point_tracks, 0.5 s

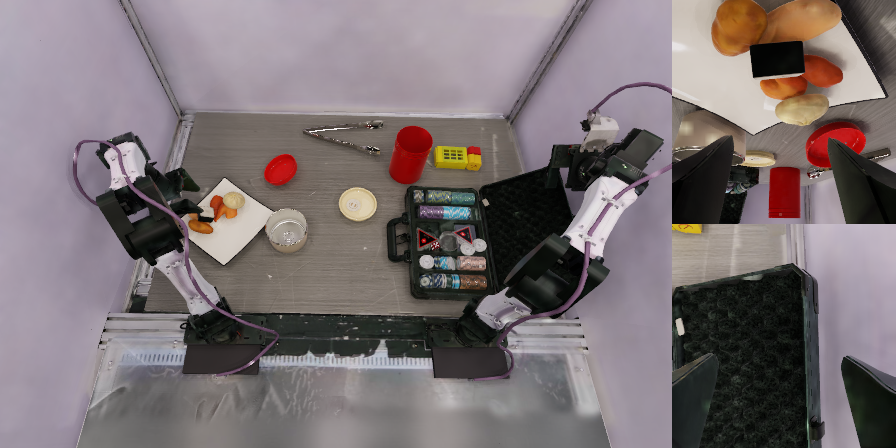R 561 -117 898, 12 -35 93, 99 0 -13, 87. L -386 -65 1008, 22 41 89, -28 -84 46, 66. Camera 981, 1 -47 -88
0: (593.6, 188.9, 0.786)
1: (544.0, 176.0, 0.905)
2: (591.5, 175.3, 0.891)
10: (166.5, 177.3, 0.902)
11: (192.4, 187.6, 1.028)
12: (195.8, 213.3, 0.988)

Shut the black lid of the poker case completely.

0: (583.9, 191.1, 0.825)
1: (538.8, 188.7, 0.951)
2: (585.2, 186.3, 0.931)
10: (173.4, 182.7, 0.938)
11: (196.2, 195.9, 1.063)
12: (198.8, 219.8, 1.018)
